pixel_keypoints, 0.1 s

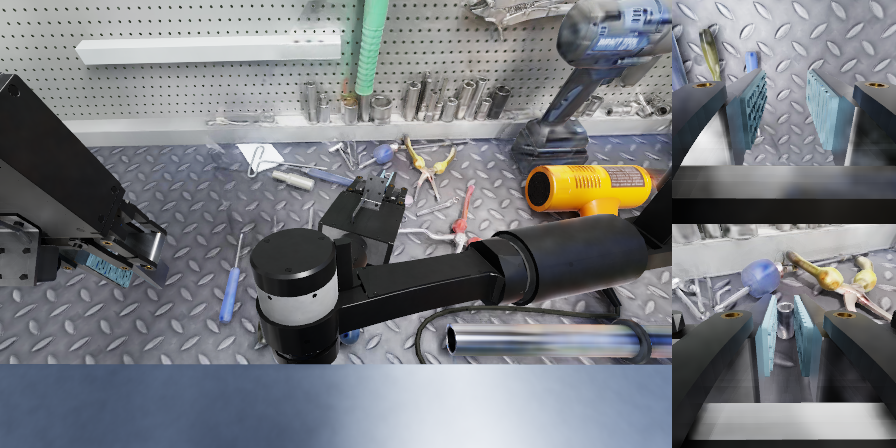R 86 -76 549, 32 -50 80, 94 28 -21, 12. L -198 48 319, 0 50 86, -100 0 0, 28. Base. Head 0 55. Camera 434, -1 -57 -82

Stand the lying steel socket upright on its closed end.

R533483500536429503564440497 L208473500278572500329572500 B500500500 E500499
